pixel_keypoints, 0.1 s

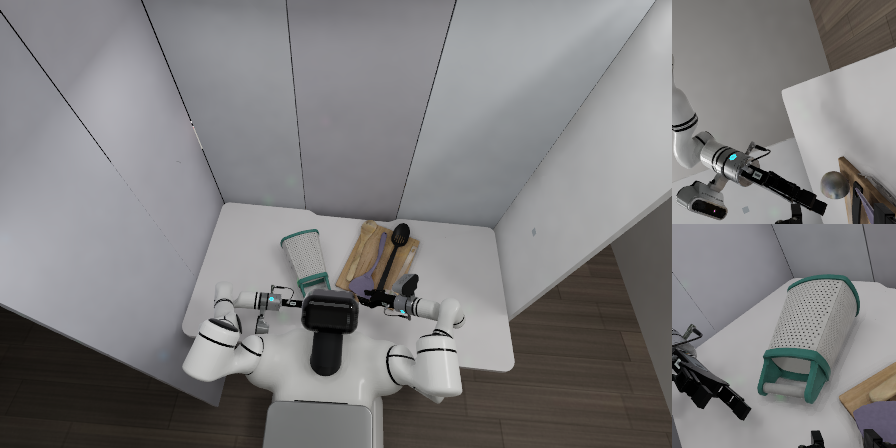R 100 253 1277, -75 -3 66, 63 -36 69, 38. L -51 281 1246, 98 12 15, -17 23 96, 62. Camera 1324, 2 -55 -84

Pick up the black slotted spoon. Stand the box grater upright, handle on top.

R557613498526609509535600501 L450617498483617497486626509
